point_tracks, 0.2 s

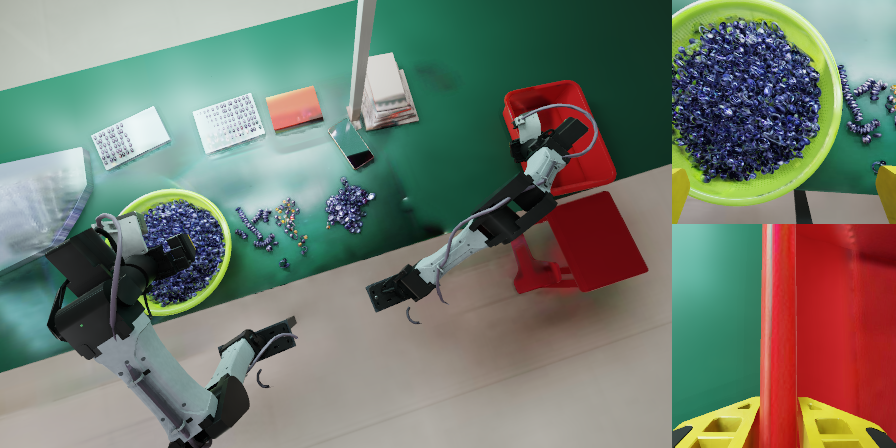R 571 -250 964, 16 -42 89, 91 -28 -30, 15. L -366 59 642, -18 -26 95, 93 -35 8, 94. Camera 956, 0 -21 -98
0: (536.7, 151.2, 0.857)
1: (514.5, 145.1, 0.969)
2: (527.0, 141.0, 0.959)
10: (133.0, 276.7, 0.528)
11: (185.3, 242.6, 0.647)
12: (131.0, 262.5, 0.637)

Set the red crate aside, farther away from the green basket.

0: (536.0, 156.4, 0.865)
1: (516.0, 148.2, 0.975)
2: (522.9, 146.0, 0.969)
10: (133.0, 276.7, 0.528)
11: (185.3, 242.5, 0.647)
12: (130.9, 262.4, 0.637)
